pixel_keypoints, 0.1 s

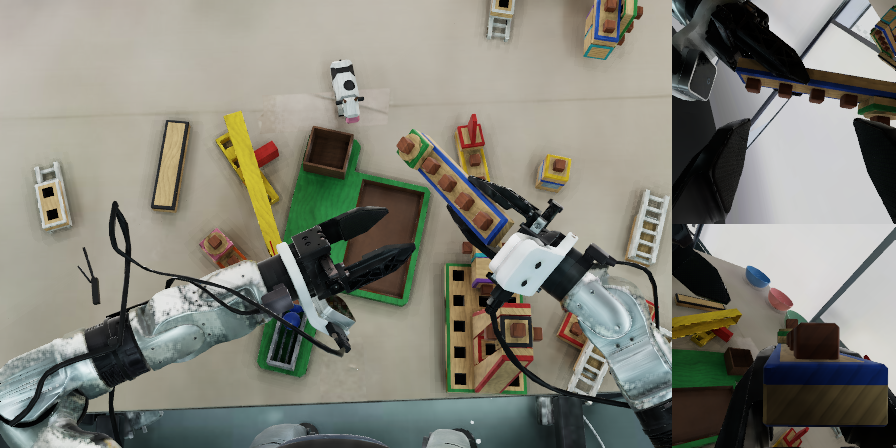R 129 -25 728, -74 -62 27, 52 -78 -35, 31. L 53 9 720, 91 -39 12, -32 -50 81, 65. Camera 928, 0 -31 -95

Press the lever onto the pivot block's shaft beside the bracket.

R720584492617477488628454501 L435586503529473502566551504
